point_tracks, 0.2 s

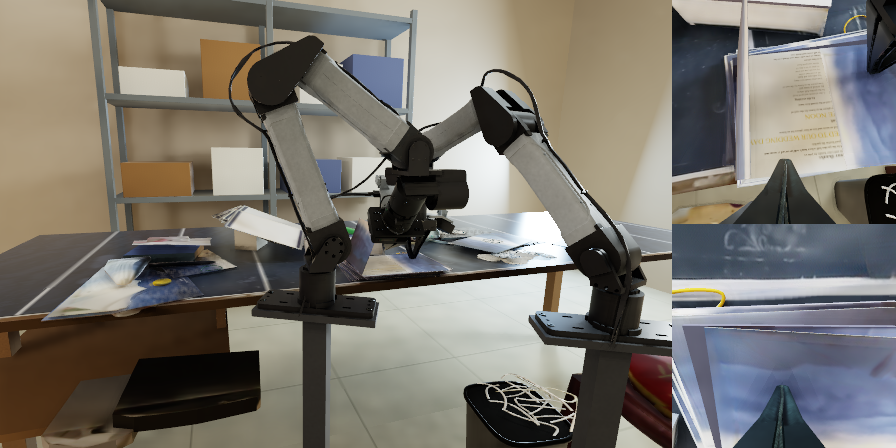R 191 72 935, -1 99 15, 31 15 -94, 0. L 104 42 792, -14 54 83, 99 0 16, 0. Camera 275, 1 -98 -19
0: (415.0, 205.1, 0.917)
1: (410.9, 252.3, 0.945)
2: (415.0, 254.0, 0.926)
10: (401.1, 211.3, 0.693)
11: (389.8, 243.9, 0.794)
12: (380.6, 244.0, 0.790)

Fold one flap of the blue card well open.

0: (416.6, 215.6, 0.916)
1: (415.4, 263.7, 0.934)
2: (419.6, 265.0, 0.915)
10: (396.0, 210.4, 0.694)
11: (385.9, 243.4, 0.795)
12: (376.7, 243.5, 0.792)
